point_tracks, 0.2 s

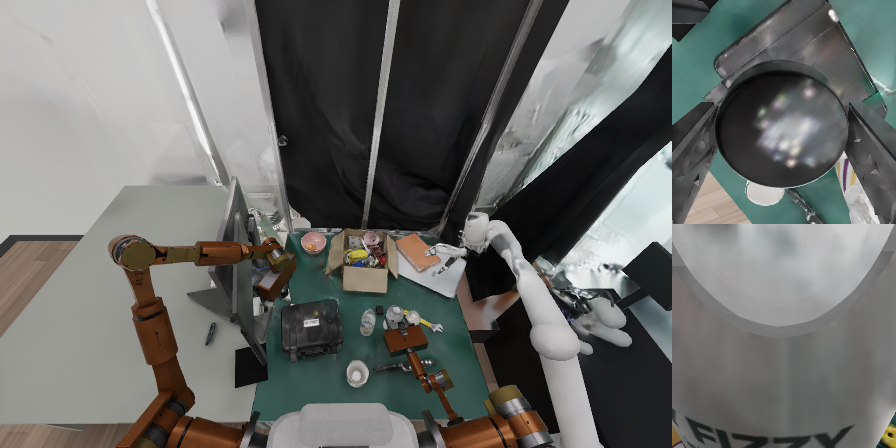R 253 405 1169, -22 -57 79, 97 -16 15, 66. L -200 254 1019, -1 68 73, 44 -66 61, 40. Camera 1329, 0 -68 -74
0: (406.2, 343.3, 1.074)
1: (385.1, 319.9, 1.163)
2: (403.8, 315.6, 1.176)
10: (278.3, 274.2, 0.931)
11: (287.4, 285.2, 1.037)
12: (278.5, 298.1, 1.000)

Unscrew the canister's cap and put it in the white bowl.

0: (403.5, 344.4, 1.122)
1: (384.6, 321.6, 1.211)
2: (400.3, 318.1, 1.223)
10: (278.3, 274.2, 0.931)
11: (286.6, 286.4, 1.034)
12: (279.4, 296.9, 1.004)
